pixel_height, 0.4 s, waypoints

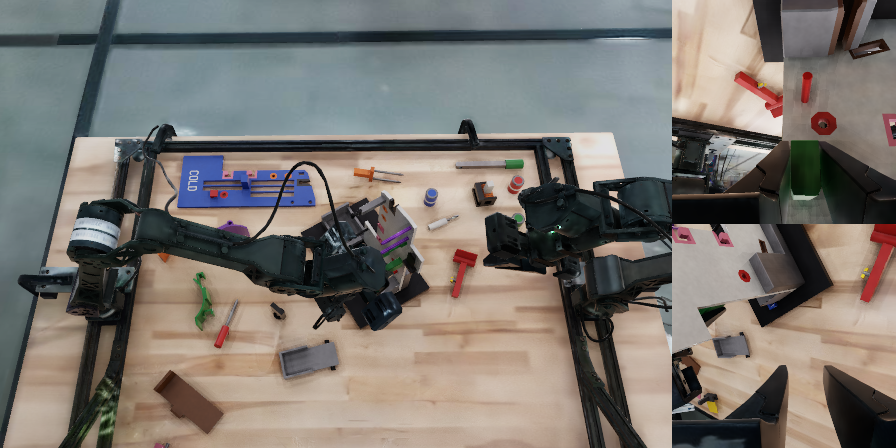R 246 822 321, -58 82 2, 82 58 -3, 19. L 76 898 337, 64 69 33, -48 3 88, 15. Camera 1041, -1 90 43, 100 1 0

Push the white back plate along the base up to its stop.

R496262219500500500501 L386270142501500501514
